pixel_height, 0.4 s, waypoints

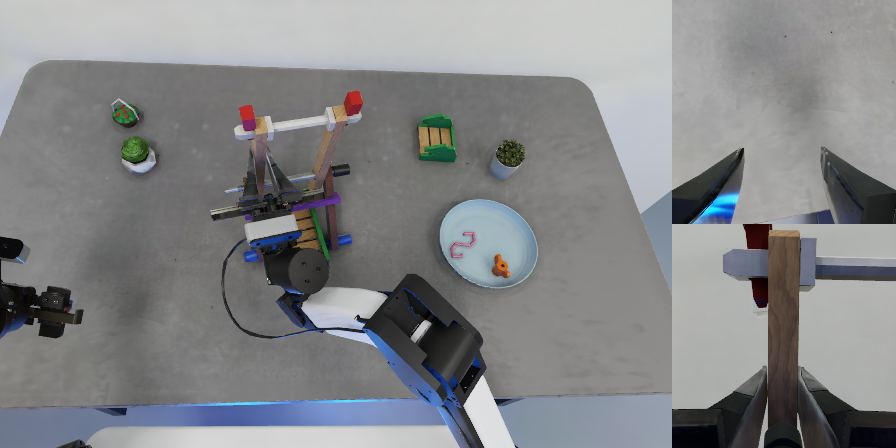R -69 569 422, -23 -48 84, 96 4 28, 16. L -342 645 213, 6 91 41, 99 -1 -13, 47. Camera 842, 7 88 48, 100 -8 0

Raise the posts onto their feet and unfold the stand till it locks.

R255157267497496497484 L049303197500501500501
